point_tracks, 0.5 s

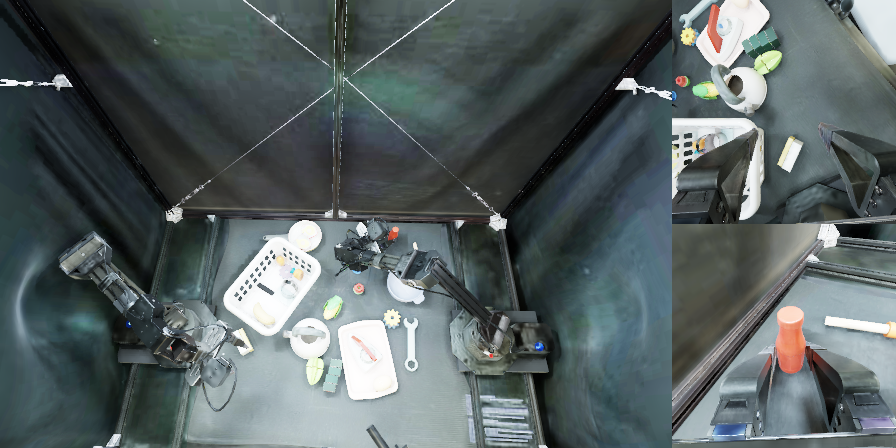R 197 41 1346, 84 -24 49, 45 81 -38, 28. L -249 342 968, 57 45 69, -50 85 -14, 61. Camera 1248, 1 -45 -89
0: (364.5, 244.9, 1.287)
1: (388.3, 230.2, 1.355)
2: (395.3, 241.4, 1.337)
10: (199.0, 348.3, 0.885)
11: (229.0, 373.5, 0.962)
12: (246.3, 344.6, 0.973)

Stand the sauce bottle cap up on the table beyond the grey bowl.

0: (364.1, 246.1, 1.291)
1: (386.6, 229.3, 1.362)
2: (396.2, 244.4, 1.336)
10: (199.0, 348.3, 0.885)
11: (228.9, 373.5, 0.962)
12: (246.3, 344.7, 0.973)
